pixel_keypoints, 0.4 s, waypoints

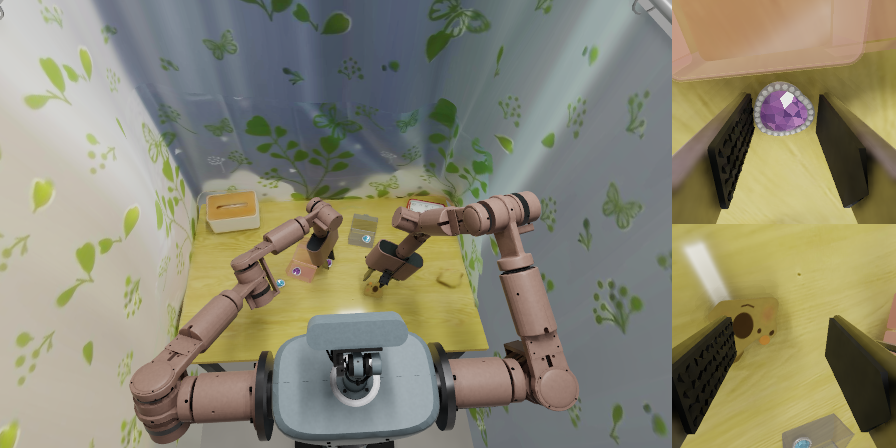R 127 186 1286, -37 54 75, -91 -39 -16, 52. L -28 138 1418, 11 59 80, 45 -75 49, 36. Camera 1278, 0 -55 -84

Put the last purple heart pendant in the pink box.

R555558500548590501527576499 L488527495495547494490562497
